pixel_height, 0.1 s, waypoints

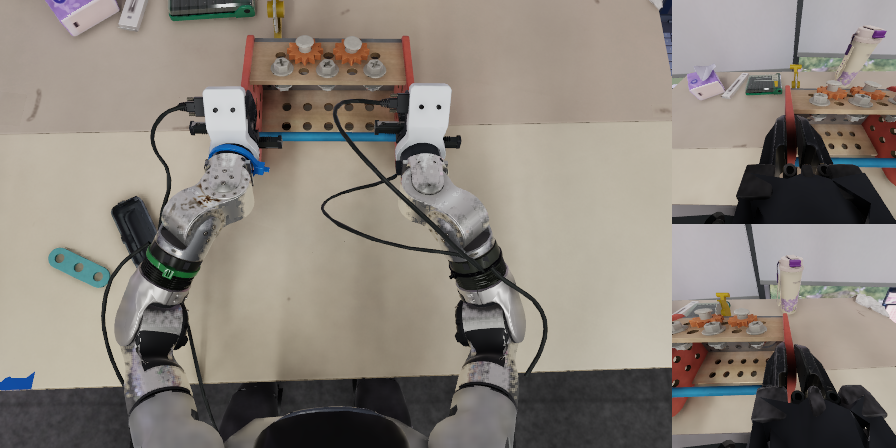R 111 670 358, 0 35 94, 100 1 0, 11. L -120 672 358, 0 35 94, 100 -2 0, 11. Camera 847, 1 97 26, 100 -1 0

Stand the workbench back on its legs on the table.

R413113172510500499489 L242113170510500501489
